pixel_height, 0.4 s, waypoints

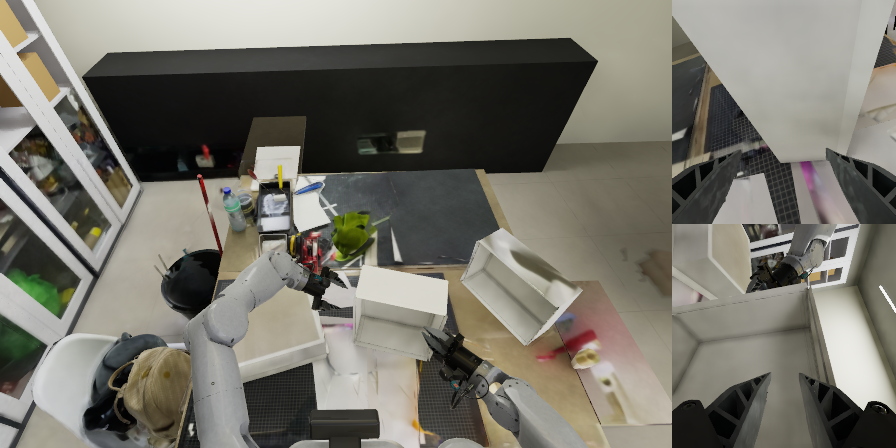R 217 904 429, -65 9 76, 7 -98 18, 22. L -11 1012 602, 78 62 -4, -23 23 -95, 70. Camera 1174, -2 74 68, 100 3 0

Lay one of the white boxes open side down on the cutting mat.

R439340240480500505492 L342298162500500500499
